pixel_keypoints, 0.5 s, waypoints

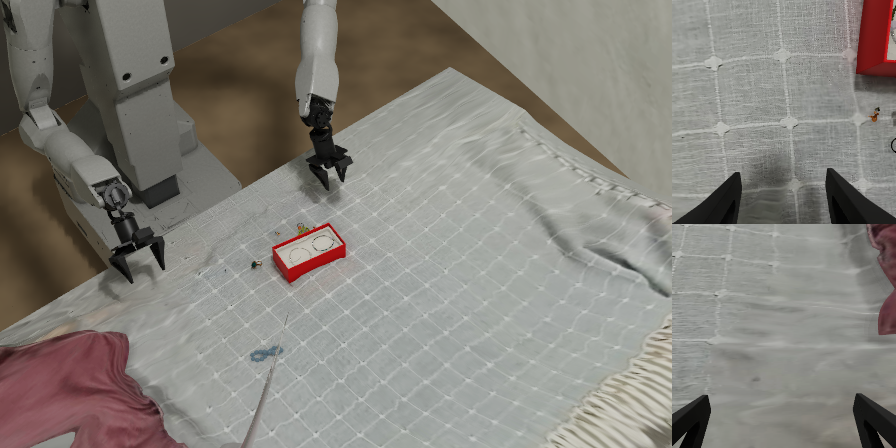R -486 124 2145, 40 92 3, -77 36 -53, 89. L -5 -118 2374, 24 85 48, -81 44 -38, 51. Base. Camera 1817, 0 -66 -75

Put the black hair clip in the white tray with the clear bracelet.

R293508500330561499294584501 L500333554501397550522380552 B500500500
